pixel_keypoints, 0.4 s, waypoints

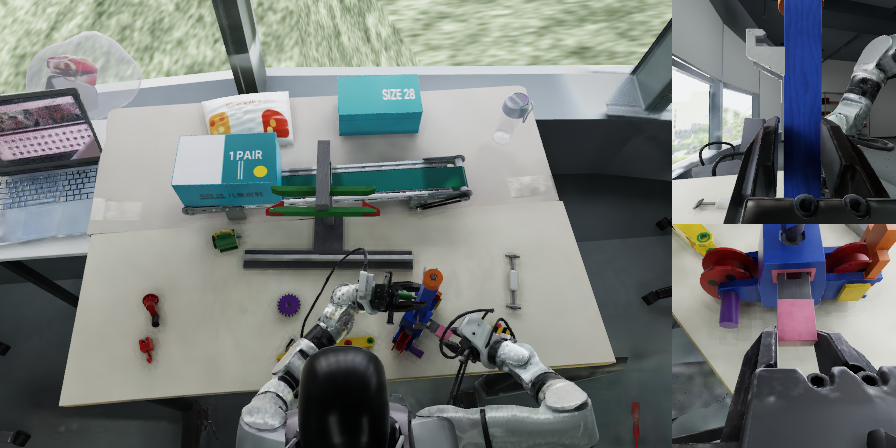R 237 239 1003, -60 -8 80, 59 -72 37, 24. L 163 138 905, 84 -12 -53, -15 89 -43, 24. Camera 1063, -2 -45 -90

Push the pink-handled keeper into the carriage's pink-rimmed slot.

R660693500609674504613662496 L530615509585619516585604505
